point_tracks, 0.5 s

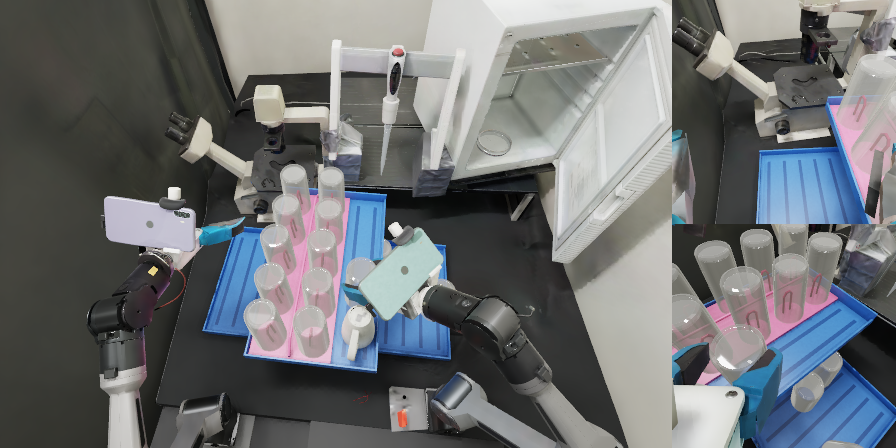R 54 109 763, -51 -15 84, 74 -58 34, 71. L -278 -20 809, 16 -48 86, 98 13 -11, 116. Camera 993, -1 -56 -83
0: (401.1, 295.6, 0.662)
1: (346.4, 291.4, 0.748)
2: (377.8, 263.4, 0.779)
10: (179.6, 244.1, 0.706)
11: (238.3, 219.0, 0.801)
12: (179.3, 210.8, 0.816)

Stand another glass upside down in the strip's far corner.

0: (437.9, 317.7, 0.626)
1: (373.0, 297.9, 0.711)
2: (420.7, 271.9, 0.744)
10: (179.6, 244.2, 0.706)
11: (238.5, 219.0, 0.801)
12: (179.2, 210.8, 0.816)
